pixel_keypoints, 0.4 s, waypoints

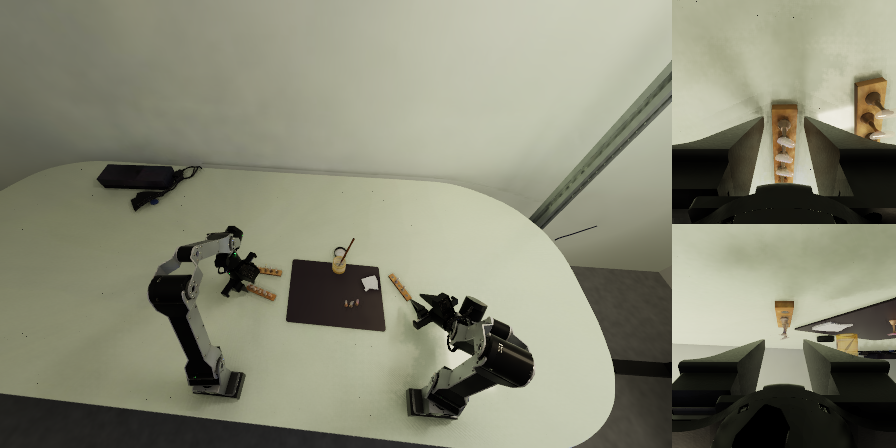R 270 249 900, -44 -26 86, -87 37 -33, 37. L -305 217 953, 14 67 73, 37 -72 59, 35. Camera 905, 3 -63 -78

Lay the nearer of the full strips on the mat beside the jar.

R609642500588605502573619498 L400565502415589491412596513
